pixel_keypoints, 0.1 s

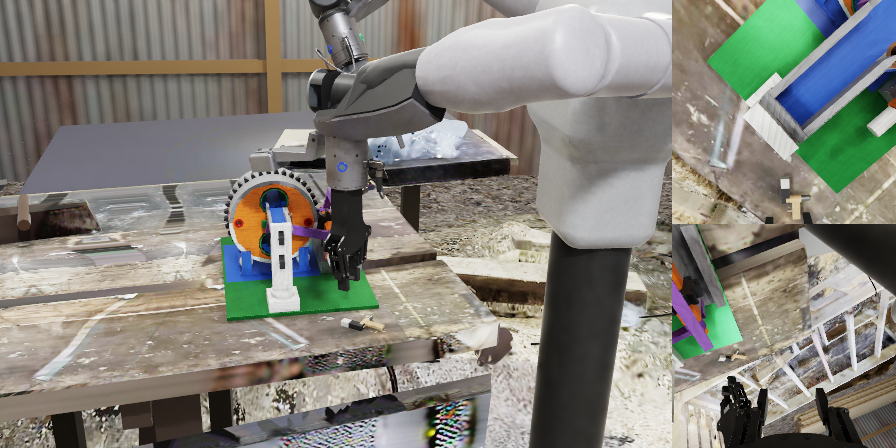R 76 -125 1193, 35 93 -10, 93 -35 -7, 45. L 18 74 1076, 3 93 36, 52 -32 79, 27. Camera 531, 0 -93 -36

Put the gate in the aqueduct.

R521279500527395500568371500 L511463501521571503502592499
